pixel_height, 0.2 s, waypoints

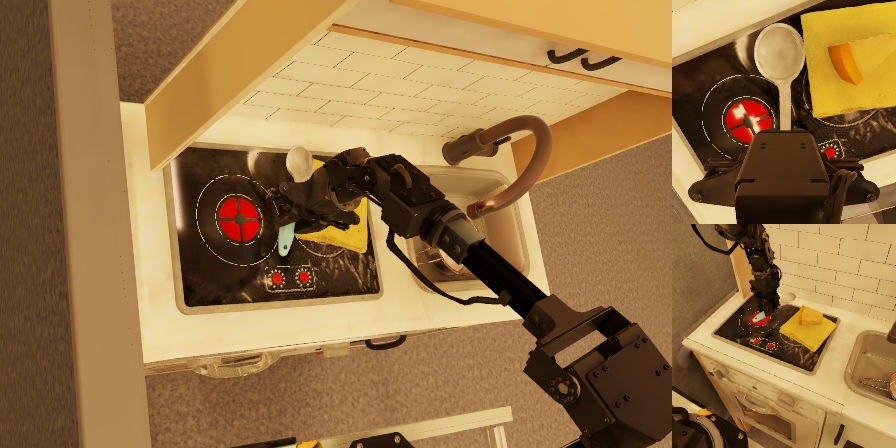R 384 641 247, 1 100 -1, 98 -1 -19, 18. Camera 700, 54 78 31, 82 -57 0

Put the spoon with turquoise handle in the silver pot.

R331242079501477500482
